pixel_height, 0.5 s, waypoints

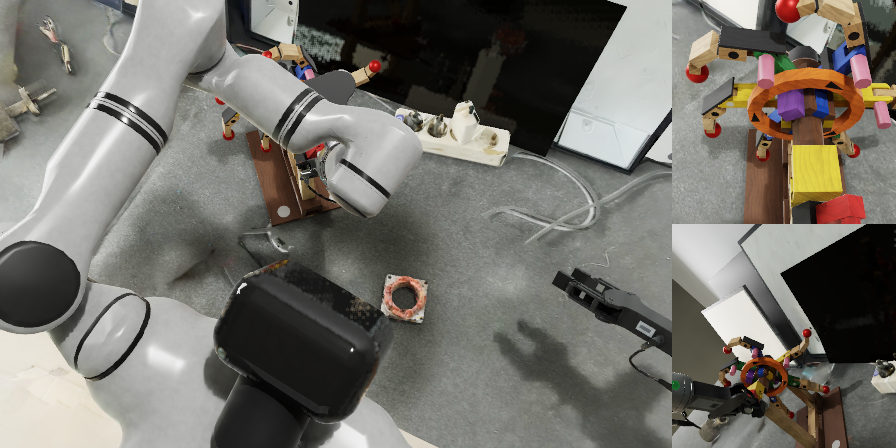R 291 724 220, -65 38 66, 68 67 29, 43. L -16 785 416, -15 87 48, 96 0 29, 15. Camera 1013, 0 93 38, 100 0 0

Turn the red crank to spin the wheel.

R575281289500500500501 L327163225500500500496
